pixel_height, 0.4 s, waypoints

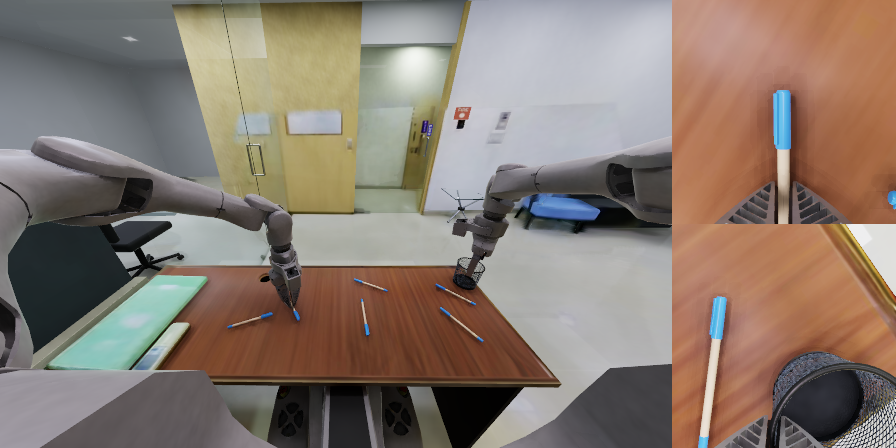R 501 503 565, 4 100 5, 64 -6 77, 4. L -165 573 488, 0 100 0, -85 0 -52, 7. Base. Camera 590, 0 46 89, 100 1 0

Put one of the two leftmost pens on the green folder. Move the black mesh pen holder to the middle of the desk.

R469272090499500500496 L291302021500499501497 B499500500
